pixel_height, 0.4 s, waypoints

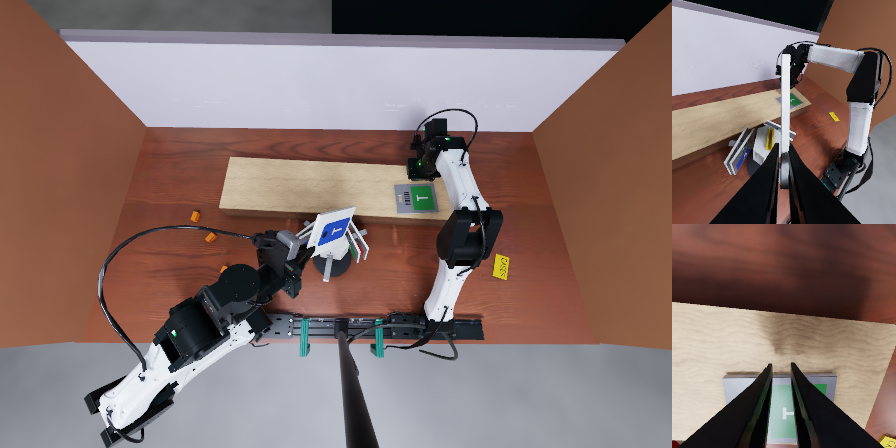R 285 787 461, -1 97 24, 100 -1 6, 20. L -51 536 135, 65 39 66, 76 -24 -61, 7. Camera 896, 1 94 34, 100 -1 0

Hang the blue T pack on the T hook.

R416176110500500500501 L314284332509553532493
